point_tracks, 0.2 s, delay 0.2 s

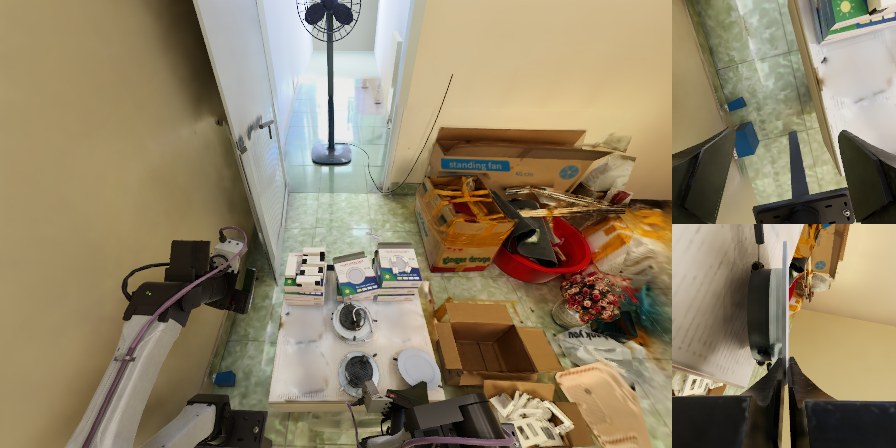R 220 421 685, 31 -43 85, 14 -86 -49, 3. L -254 179 671, 19 8 98, 96 21 -20, 86. Camera 837, 0 -69 -72
0: (419.0, 438.0, 0.583)
1: (419.7, 388.7, 0.690)
2: (422.3, 383.8, 0.679)
10: (204.2, 304.5, 0.553)
11: (254.9, 300.0, 0.660)
12: (218.0, 289.0, 0.681)

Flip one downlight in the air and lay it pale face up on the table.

0: (421.3, 437.0, 0.585)
1: (420.4, 392.2, 0.702)
2: (427.1, 377.9, 0.668)
10: (204.2, 304.5, 0.553)
11: (254.9, 299.9, 0.660)
12: (217.8, 288.8, 0.681)
